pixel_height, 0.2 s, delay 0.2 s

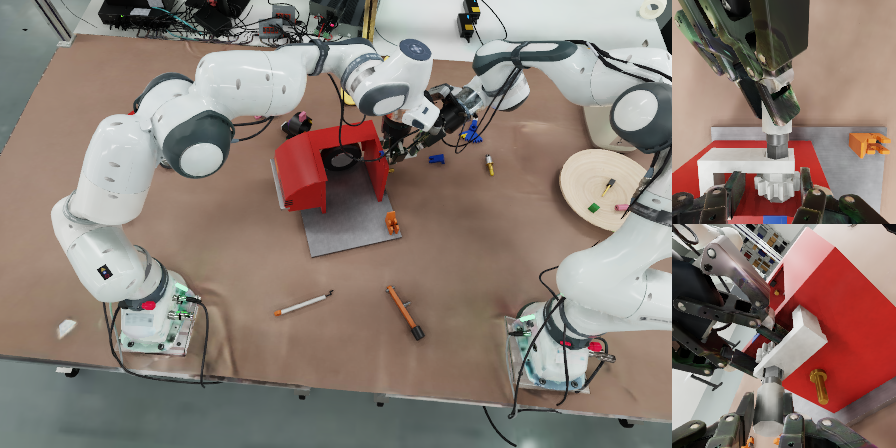R 224 936 694, -76 31 -58, -16 76 63, 24. L 159 928 677, -3 100 -1, 24 0 -97, 47. Camera 1110, 1 90 44, 100 -1 0

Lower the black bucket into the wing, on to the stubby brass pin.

R411151174500500500476 L382137241502490504495
